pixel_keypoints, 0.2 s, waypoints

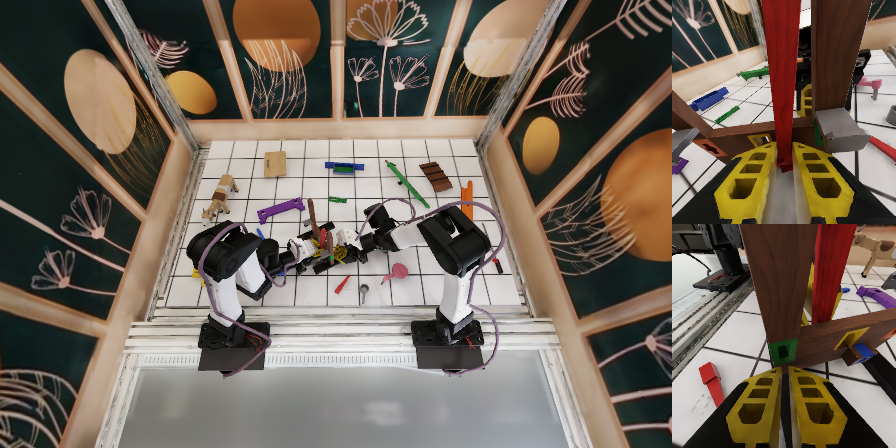R 3 101 992, -88 39 29, -21 -84 49, 5. L -54 76 986, 84 -31 45, 46 84 -28, 12. Camera 951, -1 -51 -86

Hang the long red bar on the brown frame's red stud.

R535527500502551502500544498 L450560497484542501482533496
